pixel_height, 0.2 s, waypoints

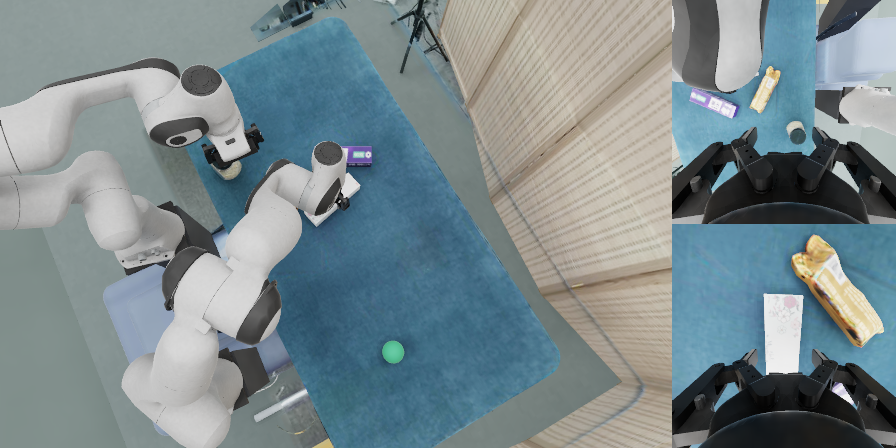R -14 1262 417, 0 100 0, -69 0 72, 85. L -247 1011 443, -1 100 -1, -90 -1 -43, 85. Camera 1318, 0 97 25, 100 0 0

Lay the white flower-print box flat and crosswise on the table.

R332196053500501501500
